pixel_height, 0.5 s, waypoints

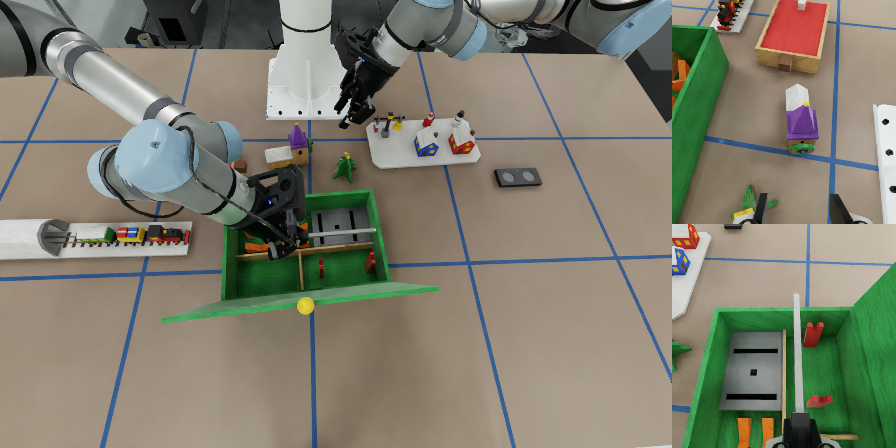R -46 542 219, 47 88 5, 11 0 -99, 17. L 40 547 541, -47 88 -10, -21 0 98, 54. Camera 707, 4 91 42, 100 -5 0

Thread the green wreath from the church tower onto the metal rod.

R278191168500504500484 L323129105499497503501
